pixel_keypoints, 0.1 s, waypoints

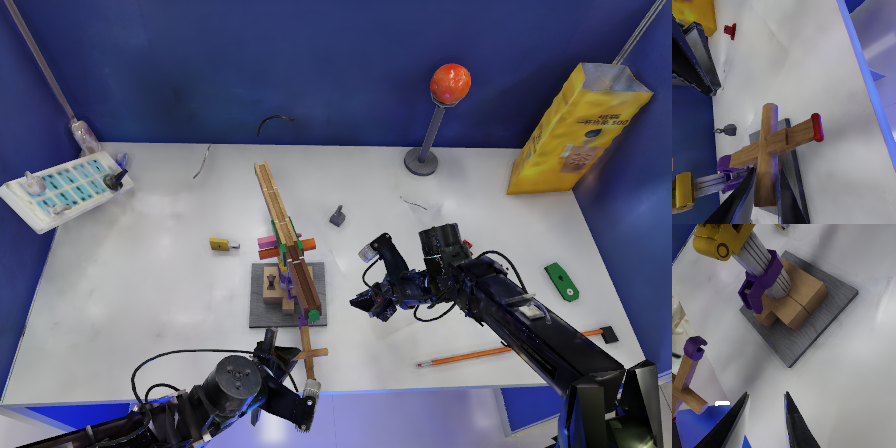R 39 134 797, -79 25 56, 50 -28 82, 22. L -70 217 741, 54 -17 82, -21 92 33, 12. Camera 853, 8 -54 -84

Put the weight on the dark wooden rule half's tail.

R576588540510618517517592521 L387726513446685498446669505
